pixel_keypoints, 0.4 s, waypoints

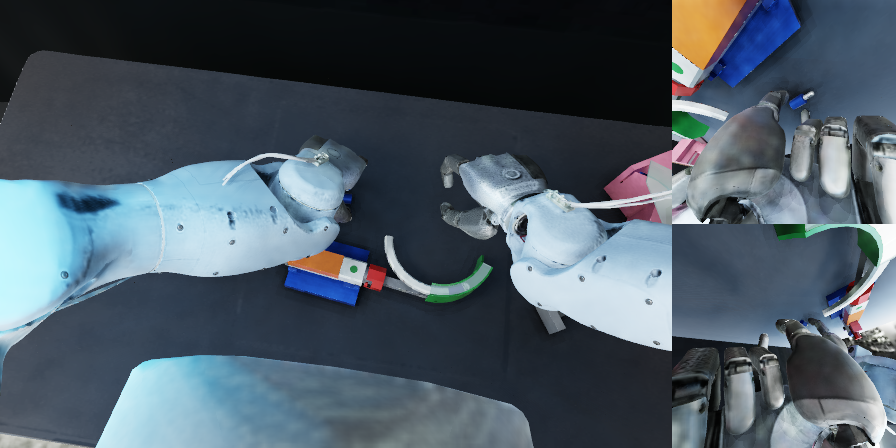R 161 -42 762, -26 12 96, -18 97 -17, 24, tips -52 -77 197, -48 -106 196, -27 -76 98, -7 -80 92, 11 -87 83. L 15 -42 817, 0 33 94, 11 -94 33, 35, tips -49 75 198, -49 120 198, -22 76 100, -3 78 94, 16 85 83. Camera 773, 0 -33 -94

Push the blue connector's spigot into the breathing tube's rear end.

R656432500613434501608481499t500500500i500500500 L512412510511453501510470515t506511495i505487495m500500500
